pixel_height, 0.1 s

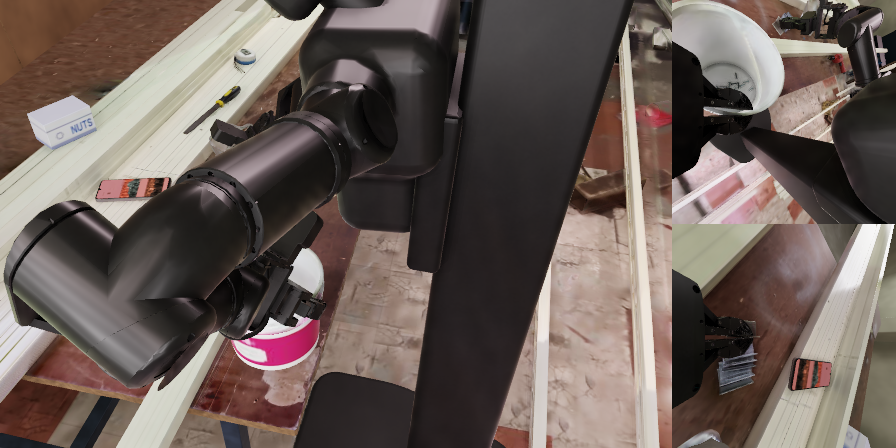R -272 907 1093, -62 76 -19, -29 0 96, 2. L -37 745 661, 35 76 55, 80 6 -59, 7. Camera 930, 0 66 76, 100 0 0

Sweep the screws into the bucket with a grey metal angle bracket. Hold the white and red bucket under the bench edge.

R218210023500500500498 L275283189502501504493
